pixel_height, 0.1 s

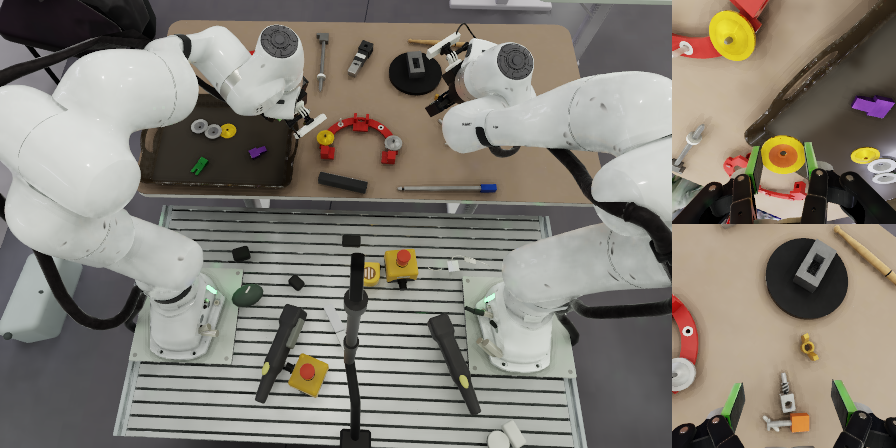R 264 966 771, -15 88 46, 81 -16 57, 88. L -138 978 750, -9 95 29, -72 14 -68, 45. Camera 1073, -1 91 41, 100 1 0

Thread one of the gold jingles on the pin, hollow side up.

L305107099493472490460
